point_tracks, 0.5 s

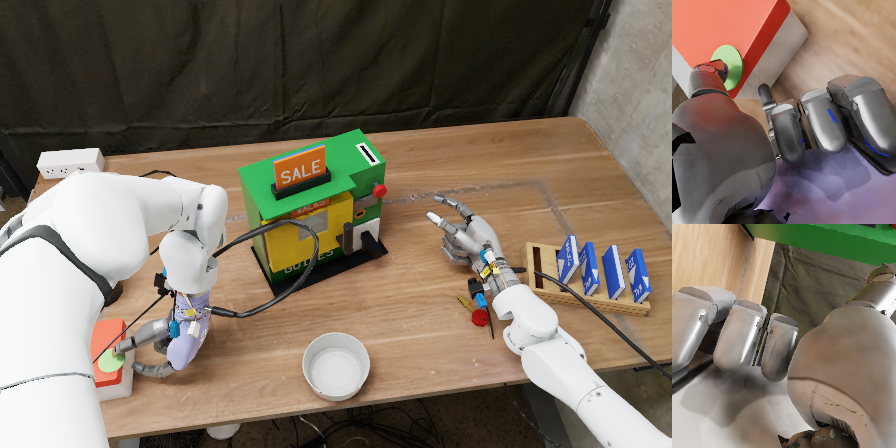R 188 -20 1000, -93 -33 17, -28 30 -91, 95, tips -76 -106 229, -77 -221 229, -30 -142 132, -9 -145 129, 10 -152 121. L -353 225 852, -93 17 32, 35 61 71, 39, tips -58 148 217, -57 197 218, -24 157 120, -4 160 116, 15 165 107. Camera 876, 0 -64 -77
0: (489.7, 234.0, 0.980)
1: (433.4, 206.3, 1.053)
2: (427.3, 222.4, 0.948)
3: (-0.076, -0.106, 0.229)
4: (-0.077, -0.221, 0.229)
5: (-0.030, -0.142, 0.132)
6: (-0.009, -0.145, 0.129)
7: (0.010, -0.152, 0.121)
10: (187.5, 350.4, 0.815)
11: (139.1, 364.1, 0.874)
12: (116.5, 349.4, 0.831)
13: (-0.058, 0.148, 0.217)
14: (-0.057, 0.197, 0.218)
15: (-0.024, 0.157, 0.120)
16: (-0.004, 0.160, 0.116)
17: (0.015, 0.165, 0.107)

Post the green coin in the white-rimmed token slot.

10: (182.8, 352.6, 0.808)
11: (131.1, 364.4, 0.861)
12: (114.9, 353.9, 0.831)
13: (-0.055, 0.155, 0.215)
14: (-0.054, 0.191, 0.216)
